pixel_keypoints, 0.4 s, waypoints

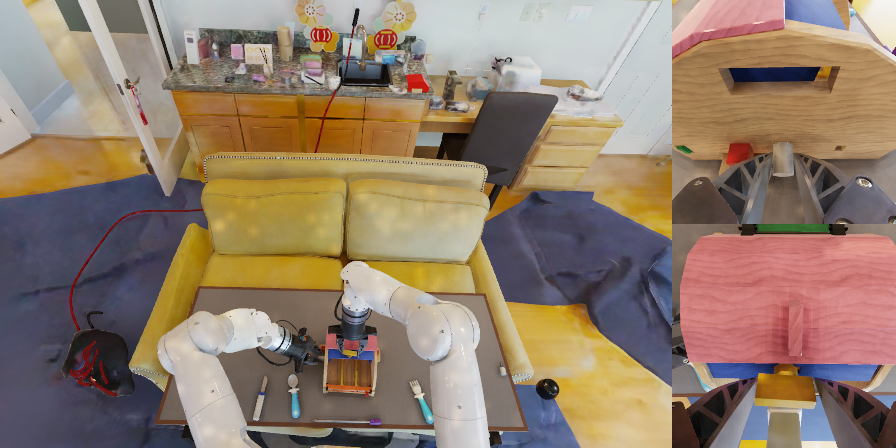R 44 403 1105, -5 85 53, 100 6 1, 44. L -55 459 1199, 70 50 51, -5 74 -67, 15. Camera 1451, 3 -67 -74

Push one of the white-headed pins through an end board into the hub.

R517651501502689501526691501 L458681501484703505484694497
